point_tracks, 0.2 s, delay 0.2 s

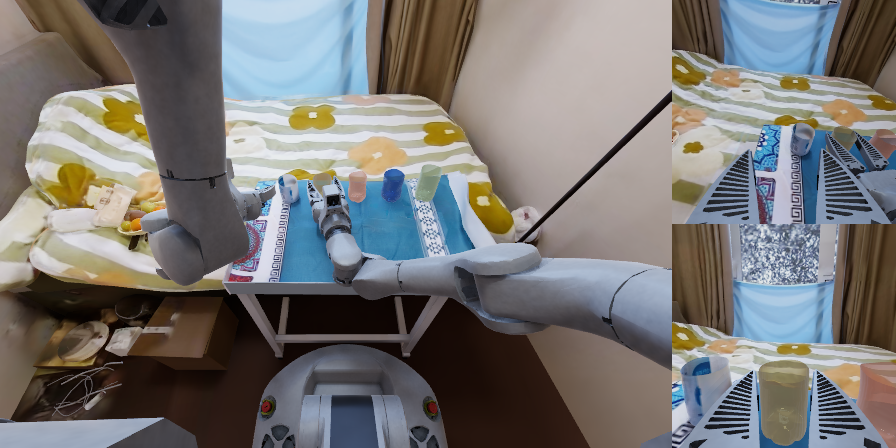R -43 -131 855, -20 -66 72, 98 -17 12, 71. L -203 -80 673, 1 -30 95, 99 -12 -4, 86. Base. Head 0 51. Camera 631, -1 -64 -76
0: (329.4, 206.0, 0.769)
1: (308.1, 184.8, 0.850)
2: (336.6, 180.5, 0.861)
10: (237.2, 202.3, 0.558)
11: (275.2, 189.1, 0.671)
12: (233.4, 194.2, 0.675)
base: (0.000, 0.000, 0.000)
head: (0.000, 0.887)

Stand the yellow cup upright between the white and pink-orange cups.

0: (329.1, 206.0, 0.767)
1: (305.0, 185.2, 0.847)
2: (338.6, 180.2, 0.860)
10: (237.1, 202.3, 0.558)
11: (275.4, 189.1, 0.671)
12: (233.0, 194.3, 0.675)
head: (0.000, 0.885)
